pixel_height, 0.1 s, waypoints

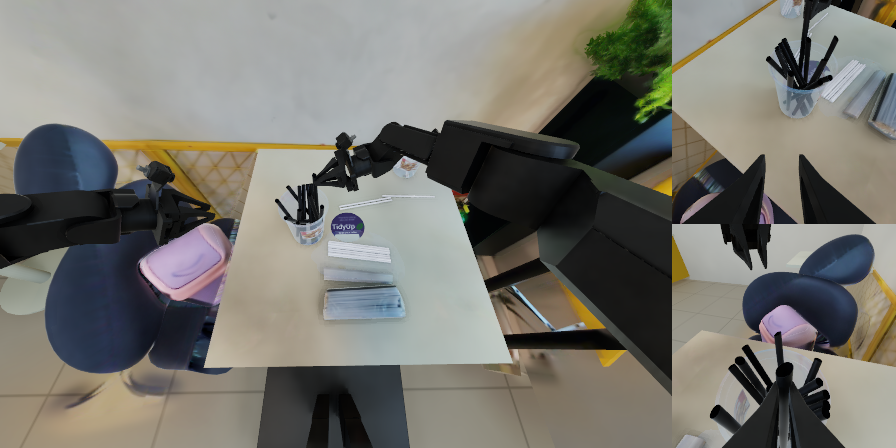R -34 421 370, -93 25 -27, -27 0 96, 7. L -267 390 249, 62 63 47, 61 0 -80, 26. Base. Camera 654, 2 87 50, 100 -3 0

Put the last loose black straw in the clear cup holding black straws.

R318182230500500500493 L207213264499500501501 B500500500
